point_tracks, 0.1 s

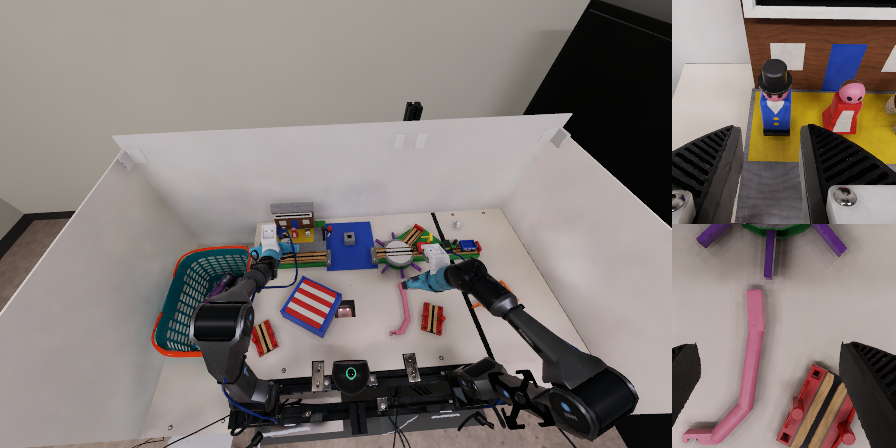R 269 187 793, -11 31 95, 99 -9 14, 82. L -215 57 950, -4 -34 94, 100 -5 2, 31. Camera 866, -1 -62 -79
0: (440.8, 279.8, 0.680)
1: (406.3, 285.6, 0.786)
2: (436.8, 281.6, 0.801)
10: (272.2, 253.5, 0.837)
11: (285.4, 238.9, 0.950)
12: (271.7, 239.6, 0.949)

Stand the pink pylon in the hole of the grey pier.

0: (430.0, 278.8, 0.706)
1: (401.5, 289.8, 0.809)
2: (431.0, 288.3, 0.815)
10: (272.1, 253.5, 0.837)
11: (285.5, 238.9, 0.950)
12: (271.6, 239.6, 0.949)
